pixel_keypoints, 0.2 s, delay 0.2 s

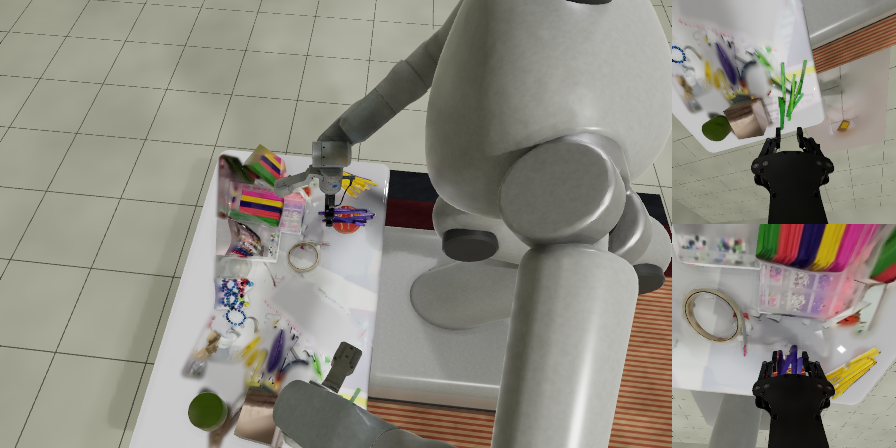R -19 -26 1263, -4 52 86, -1 -86 52, 44. L -37 378 875, -2 42 91, 89 43 -18, 29. Camera 1100, 0 -51 -86

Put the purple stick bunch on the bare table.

R494445490493488500493478482 L480793500493807499468786501
